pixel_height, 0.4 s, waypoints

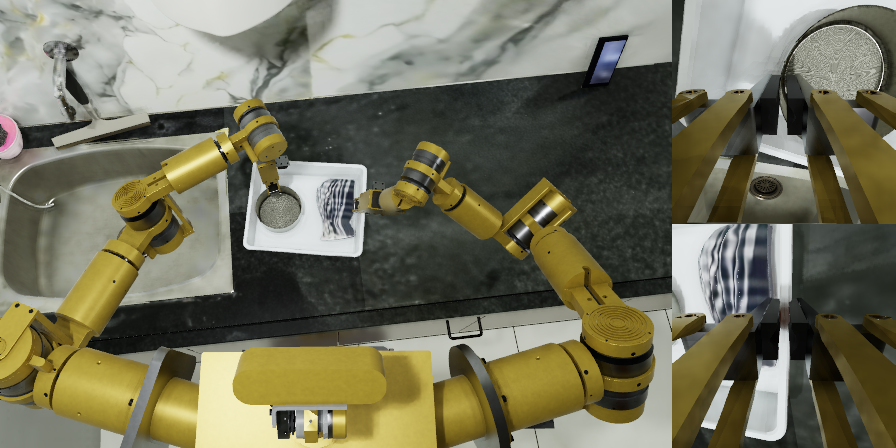R 61 1275 456, -19 95 26, 98 21 -6, 7. L -167 1288 517, 0 100 -1, 31 -1 -95, 5. Camera 1328, 0 95 31, 100 1 0

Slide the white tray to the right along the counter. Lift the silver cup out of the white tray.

R366208054500498500493 L269176118500500500495
